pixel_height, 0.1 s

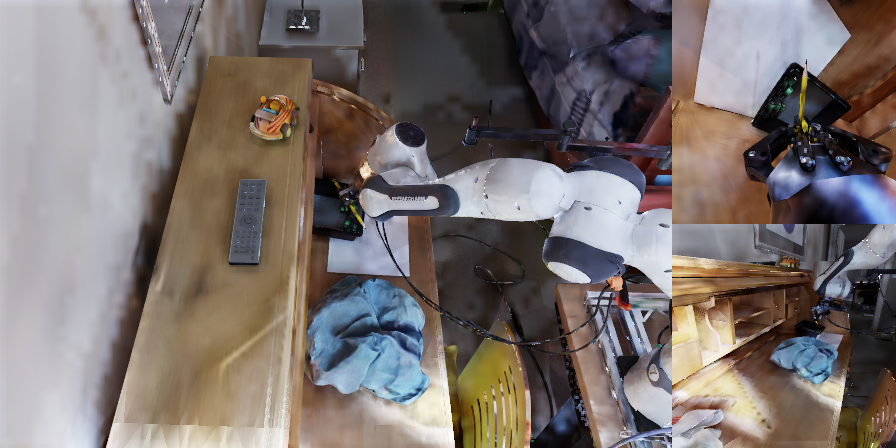R 44 1091 941, -34 91 25, -84 -18 -52, 6. Camera 1209, 1 79 62, 100 -1 0

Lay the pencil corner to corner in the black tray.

R334198102503485501494
